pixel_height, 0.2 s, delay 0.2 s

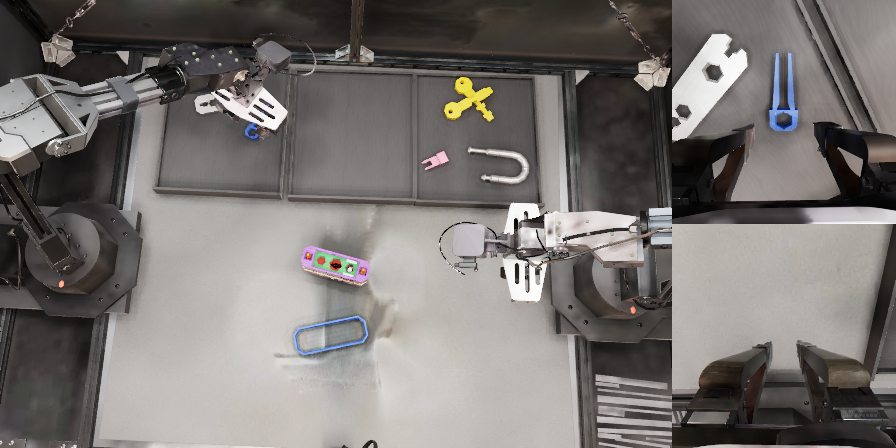R 287 958 163, 0 100 -1, 5 1 100, 20. L -157 1016 433, -1 100 0, 84 1 -54, 49. Camera 1061, 0 97 23, 100 0 0

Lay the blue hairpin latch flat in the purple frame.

R508263103500500500501 L252128031500500500501
